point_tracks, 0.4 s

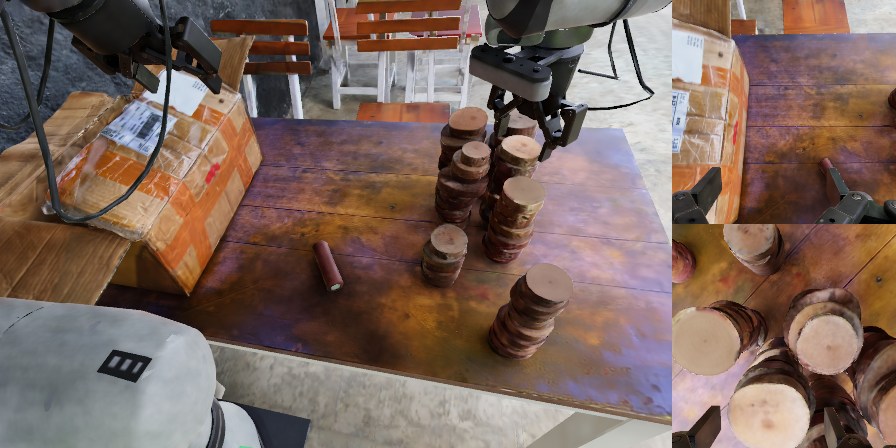R 309 -130 627, 11 67 74, -53 -59 61, 84. L -192 -176 485, 22 22 95, 97 9 -24, 88. Camera 617, -11 -64 -76
0: (542.2, 77.9, 0.539)
1: (547.7, 161.5, 0.596)
2: (496.3, 132.8, 0.659)
10: (115.5, 19.4, 0.371)
11: (224.8, 87.7, 0.472)
12: (152.1, 87.7, 0.498)

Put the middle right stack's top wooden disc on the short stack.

0: (543.2, 80.3, 0.537)
1: (536.3, 157.5, 0.608)
2: (505.1, 139.2, 0.646)
